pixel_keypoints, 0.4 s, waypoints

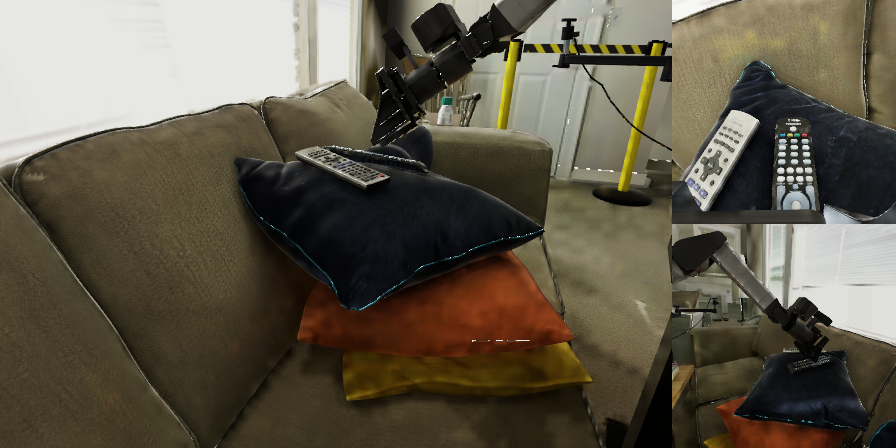R 84 -153 809, -81 48 35, 33 -12 94, 60. Camera 112, 1 -92 -40

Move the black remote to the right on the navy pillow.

R605349512545407516555409508
